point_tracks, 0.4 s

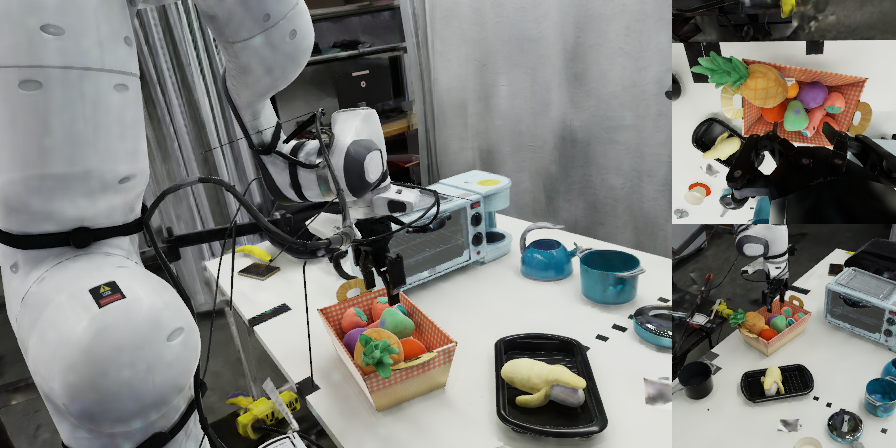R 86 134 869, 16 93 33, -45 -23 86, 80. Camera 589, -18 -93 -33
0: (373.2, 236.4, 0.829)
1: (396.8, 305.2, 0.826)
2: (368.3, 286.1, 0.912)

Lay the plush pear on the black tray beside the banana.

0: (374.4, 233.9, 0.833)
1: (398.4, 302.2, 0.830)
2: (370.4, 283.4, 0.917)
